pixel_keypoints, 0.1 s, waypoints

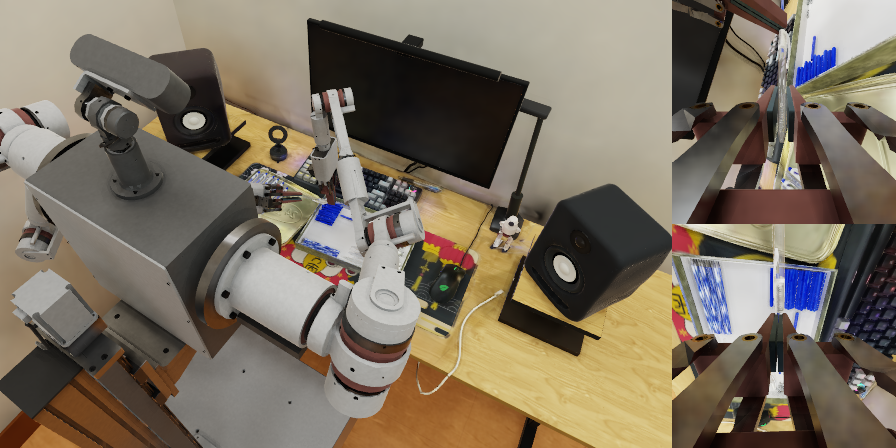R -13 -70 1312, 10 66 75, 35 -73 59, 1. L -116 -79 1343, 86 -7 50, -10 94 32, 8. Camera 1081, 0 -63 -78

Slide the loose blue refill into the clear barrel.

R491416500493469497498457503 L421462500460464499461454501
